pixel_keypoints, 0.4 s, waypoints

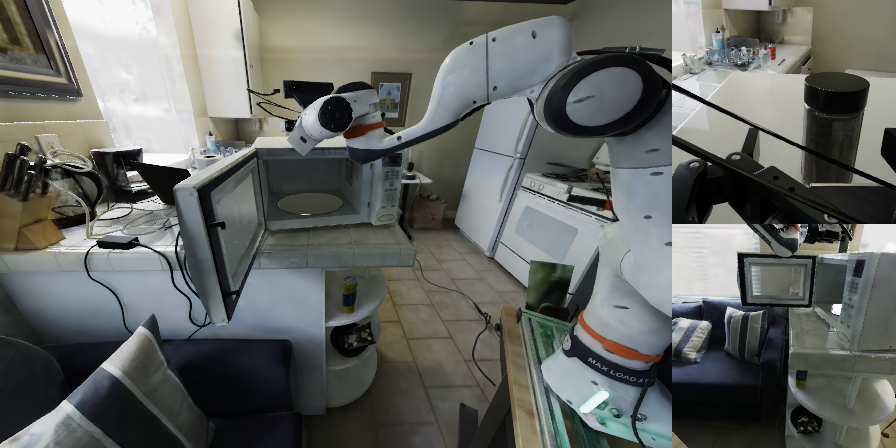R -114 -316 791, -33 -27 90, 94 -12 31, 87. Camera 982, 2 -91 -41

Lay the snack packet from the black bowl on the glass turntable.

R485354413459360427493359427
